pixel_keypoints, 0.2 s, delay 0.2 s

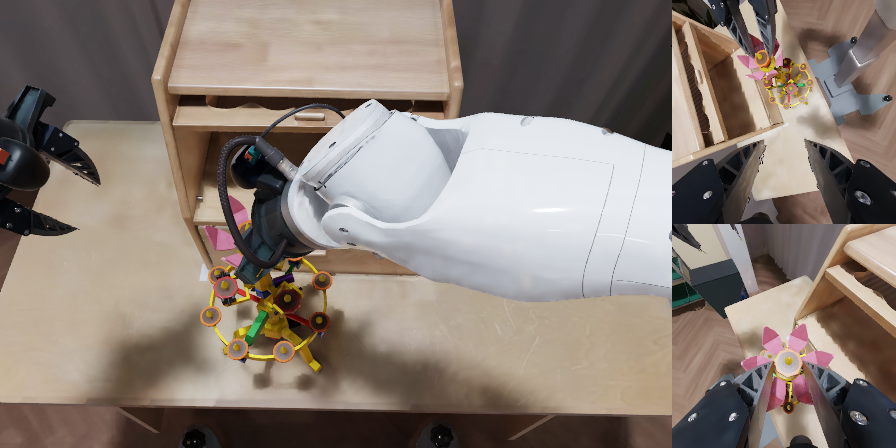R -94 12 596, -52 16 84, 50 -74 45, 34. L -268 -25 532, 30 34 89, -38 90 -21, 50. Camera 861, 0 -52 -85

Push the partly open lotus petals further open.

R466489504413527516423507491 L137381500224507501255422499
